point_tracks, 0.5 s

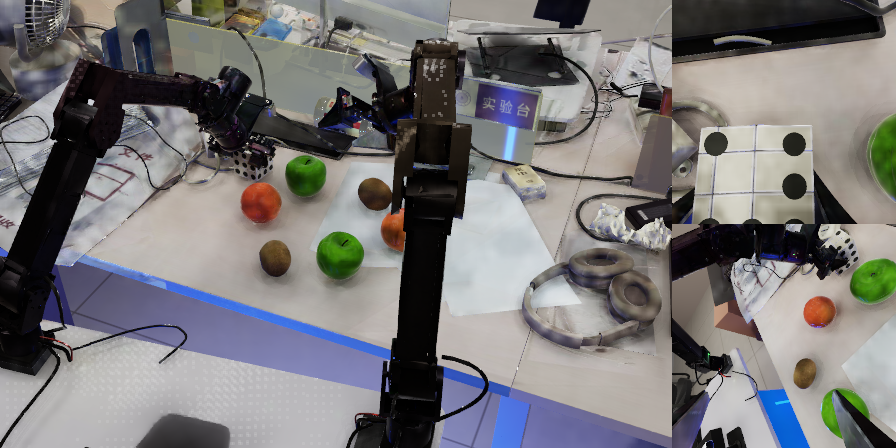R 10 -140 1294, -78 27 57, 63 22 75, 87. L -167 -129 1624, 29 38 88, 84 35 -42, 56. Camera 952, 0 -78 -62
0: (404.6, 109.0, 1.226)
1: (320.4, 125.0, 1.254)
2: (362.5, 145.3, 1.335)
10: (227.2, 129.7, 1.518)
11: (267.0, 165.1, 1.608)
12: (236.6, 153.0, 1.640)

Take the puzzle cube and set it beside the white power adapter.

0: (404.7, 109.0, 1.226)
1: (320.3, 124.8, 1.254)
2: (362.5, 145.3, 1.335)
10: (227.5, 131.7, 1.521)
11: (259.1, 163.4, 1.619)
12: (244.9, 157.8, 1.634)
